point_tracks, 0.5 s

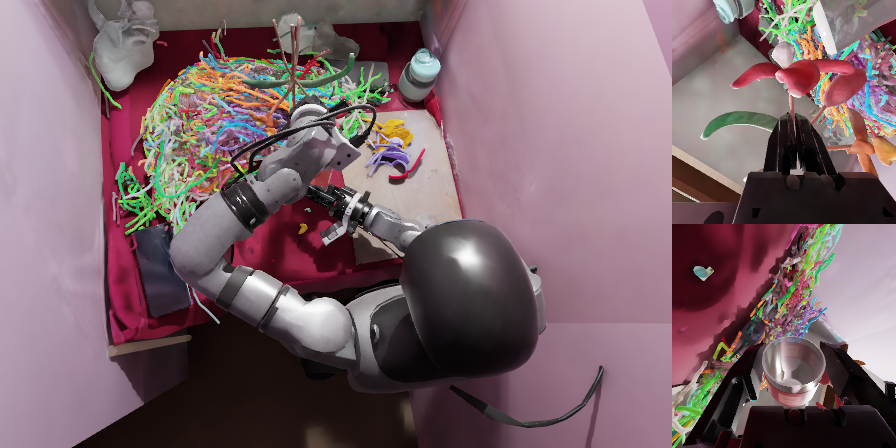R -53 -76 804, -88 -46 15, -27 21 -94, 59. L -38 -199 654, -3 -60 80, -76 53 37, 3. Camera 852, 13 -24 -96
0: (362.7, 213.1, 0.786)
1: (316.0, 183.7, 0.841)
2: (302.8, 188.4, 0.766)
10: (311.2, 132.5, 0.558)
11: (307.7, 106.7, 0.659)
12: (318.4, 97.5, 0.650)

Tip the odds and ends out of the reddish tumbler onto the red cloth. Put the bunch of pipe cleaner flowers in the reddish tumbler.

0: (363.8, 214.1, 0.747)
1: (313.9, 185.6, 0.801)
2: (307.3, 177.3, 0.734)
10: (332.7, 129.8, 0.543)
11: (326.5, 102.6, 0.643)
12: (337.3, 96.4, 0.637)
